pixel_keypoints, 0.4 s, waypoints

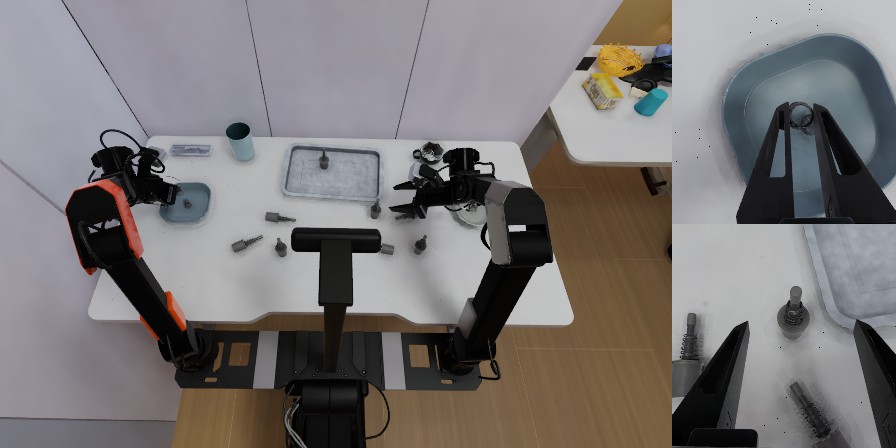R 153 -68 923, -83 4 56, 27 -84 46, 62. L -434 -98 959, 20 -15 97, 94 29 -15, 14. Camera 873, 2 -49 -87

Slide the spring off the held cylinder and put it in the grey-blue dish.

R604455501556481500562442501 L308451502343449503337446501
